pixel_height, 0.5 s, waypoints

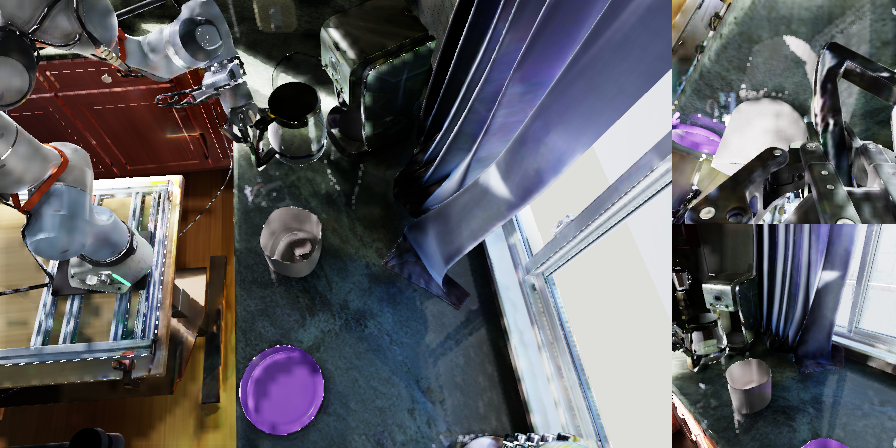R -195 887 653, 31 74 -60, 75 20 64, 21. Camera 1023, 0 89 45, 100 0 0

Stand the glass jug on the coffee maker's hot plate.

R307131126499498498479
